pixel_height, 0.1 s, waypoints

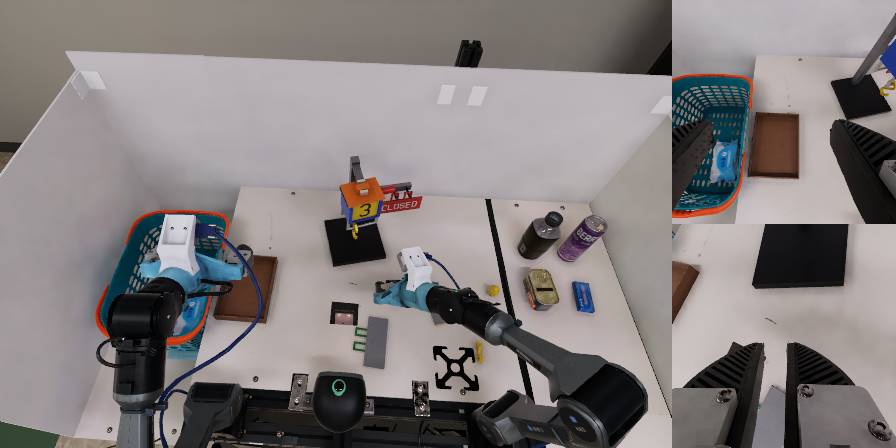R 127 846 409, -46 73 51, 89 32 34, 18. L -224 625 372, 6 63 78, 100 -3 -5, 97. Camera 952, 1 82 57, 100 -1 0

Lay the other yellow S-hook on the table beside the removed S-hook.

R365262134529505509499 L212251328500500500500
